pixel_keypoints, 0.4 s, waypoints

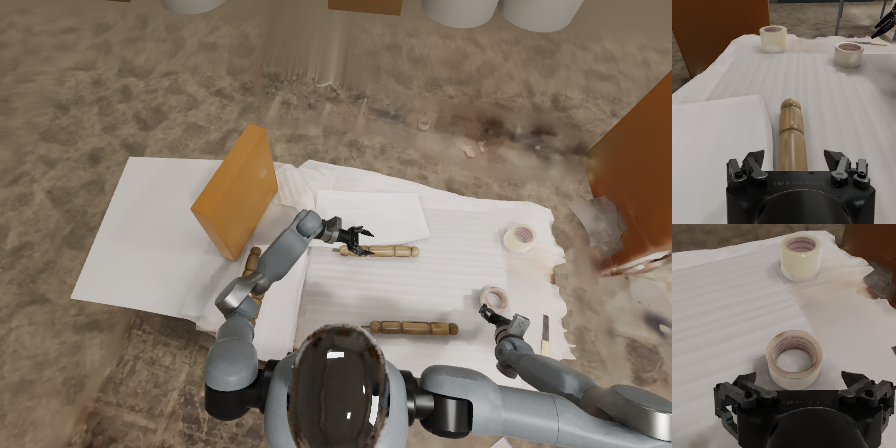R 580 305 1256, 29 -21 93, 90 39 -19, 102. L 145 81 1374, 83 25 49, -1 90 -44, 73. Camera 1360, 0 -45 -89

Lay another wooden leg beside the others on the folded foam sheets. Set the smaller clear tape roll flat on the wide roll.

R667650505643614505679638504 L513521507538550505536514509
